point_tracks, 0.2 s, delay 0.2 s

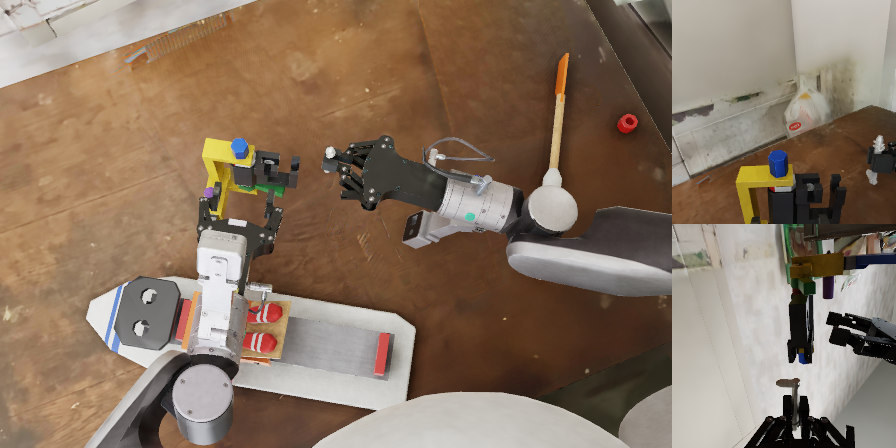R -3 -75 830, -96 -27 -1, -25 89 -38, 6. L -111 -30 849, 9 -84 54, 99 14 6, 56. Camera 979, 0 -28 -96
0: (431.7, 188.2, 0.831)
1: (336.1, 150.8, 0.835)
2: (330.5, 170.0, 0.825)
10: (226.1, 288.2, 0.785)
11: (274.8, 203.9, 0.851)
12: (211.4, 194.9, 0.847)

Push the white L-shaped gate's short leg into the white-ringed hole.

0: (419.2, 195.6, 0.831)
1: (320.6, 167.5, 0.830)
2: (317.5, 182.9, 0.823)
10: (225.9, 288.5, 0.785)
11: (274.6, 204.2, 0.851)
12: (211.2, 195.2, 0.847)
